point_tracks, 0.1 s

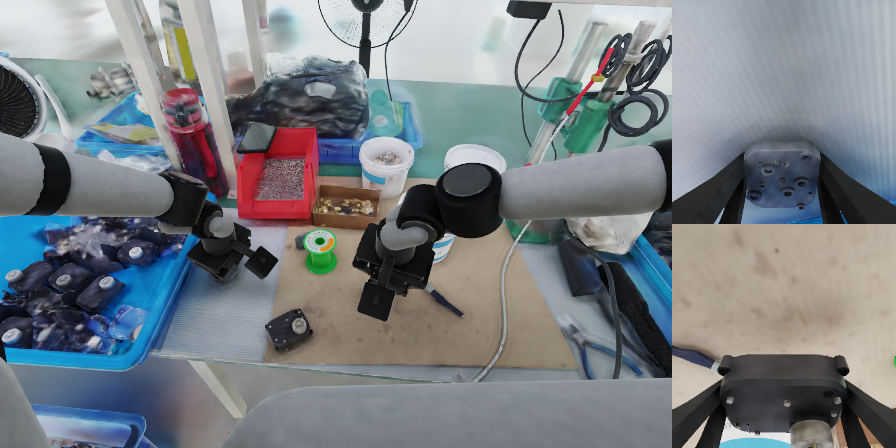R 94 88 562, 7 58 81, -92 -27 27, 68. L -217 92 661, -11 65 75, -43 65 -63, 42. Base. Camera 546, -1 -70 -72
0: (396.7, 237.3, 0.465)
1: (416.8, 283.9, 0.551)
2: (366.7, 267.9, 0.574)
10: (217.6, 231.8, 0.571)
11: (216.7, 281.8, 0.641)
12: (236.4, 259.0, 0.680)
base: (0.000, 0.000, 0.000)

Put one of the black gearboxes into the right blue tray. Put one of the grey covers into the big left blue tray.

0: (396.7, 237.5, 0.464)
1: (404.5, 280.0, 0.556)
2: (378.1, 271.5, 0.569)
10: (217.3, 225.5, 0.561)
11: (223.3, 268.6, 0.645)
12: (229.8, 261.3, 0.658)
